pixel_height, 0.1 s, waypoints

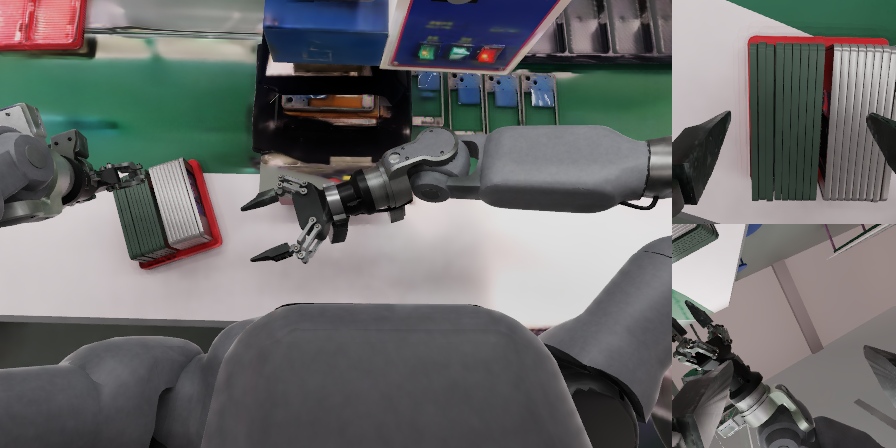R -131 630 99, -94 10 -32, 27 -32 -91, 87. L -383 731 195, -7 98 20, 95 0 33, 88. Camera 880, 0 98 18, 100 0 0

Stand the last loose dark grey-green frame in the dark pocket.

done
